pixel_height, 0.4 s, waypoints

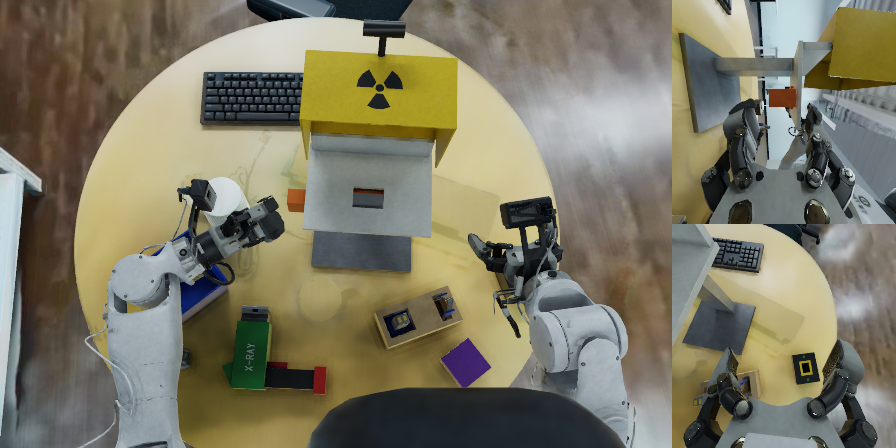R 285 834 283, -12 57 81, 99 -2 16, 120. L -107 851 321, 85 -1 52, -1 -100 0, 63. Camera 1030, 0 94 33, 100 0 0

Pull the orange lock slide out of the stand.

L278211178500500500499
